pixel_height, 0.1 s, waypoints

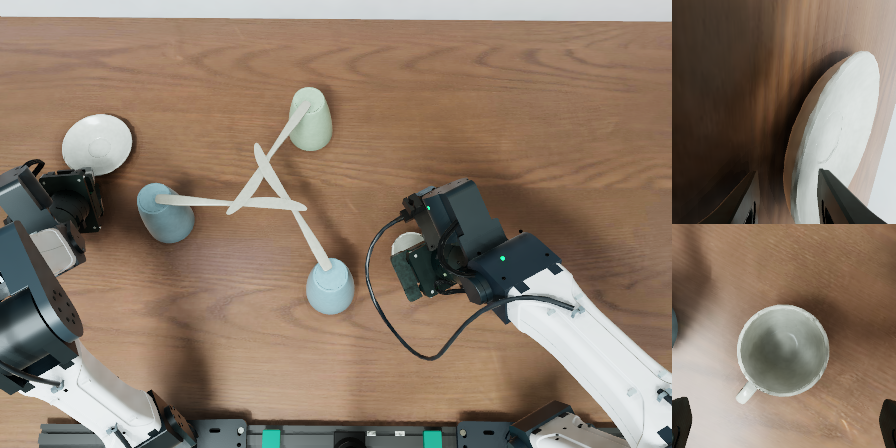R 144 792 235, -18 92 34, 88 0 47, 91. L -401 875 387, -5 62 78, -6 -78 62, 29. Camera 899, 1 94 34, 100 -1 0

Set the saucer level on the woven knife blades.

R428255106501500500501 L090176024500503501501
